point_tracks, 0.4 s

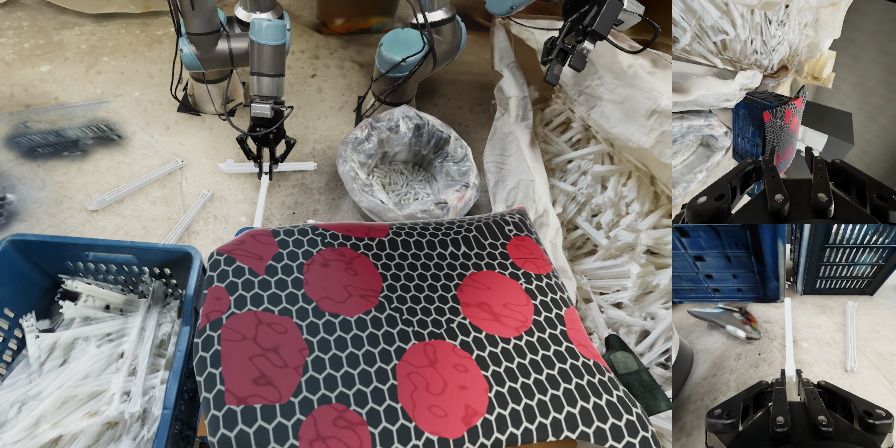R -161 -115 1002, -8 93 37, -100 -8 -2, 18. L 354 -238 679, -40 90 -18, 22 -10 -97, 49. Camera 842, 6 -54 -84
0: (267.0, 121.0, 0.958)
1: (274.4, 174.6, 1.002)
2: (257.7, 173.3, 1.002)
10: (586.4, 9.0, 0.700)
11: (580.6, 61.1, 0.645)
12: (548.2, 80.5, 0.712)

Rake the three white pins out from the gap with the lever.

0: (260.2, 127.4, 0.944)
1: (263.7, 181.0, 0.989)
2: (254.9, 180.3, 0.989)
10: (586.4, 9.0, 0.700)
11: (580.5, 61.1, 0.645)
12: (548.3, 80.5, 0.712)
